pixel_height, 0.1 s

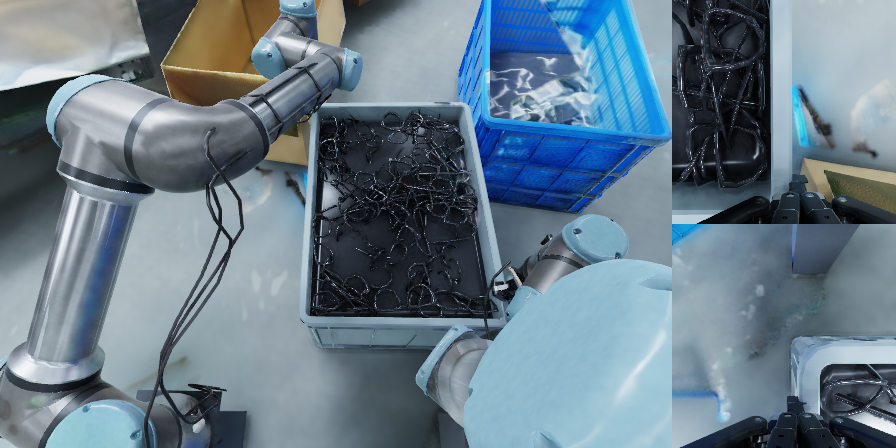R 345 771 208, 0 100 0, -100 0 3, 0. L -96 773 756, -1 100 0, -100 -1 2, 0. Camera 1126, -3 89 45, 100 3 0

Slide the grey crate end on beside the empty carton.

R507301353500501501500 L313111351499501499500
